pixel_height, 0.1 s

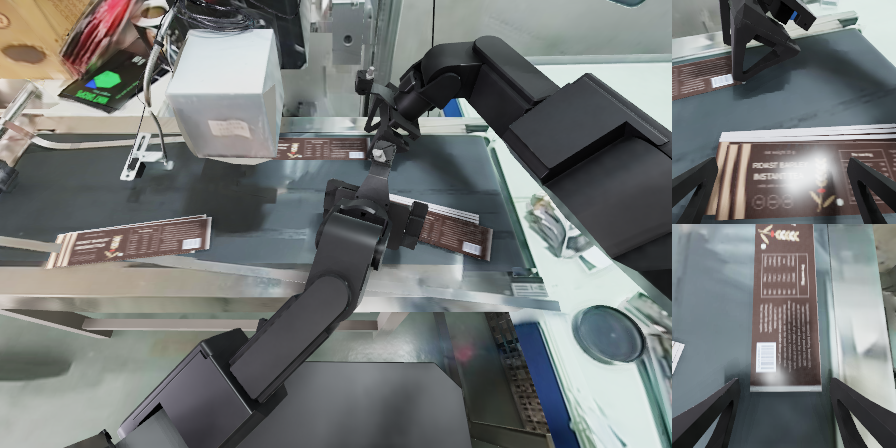R 68 422 434, -57 82 -1, 1 1 100, 69. L 72 402 277, 32 58 75, 93 -5 -36, 99. Base. Camera 445, 0 86 50, 100 0 0

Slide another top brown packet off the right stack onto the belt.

R375136034500501500510 L380201043500500500501 B500500500
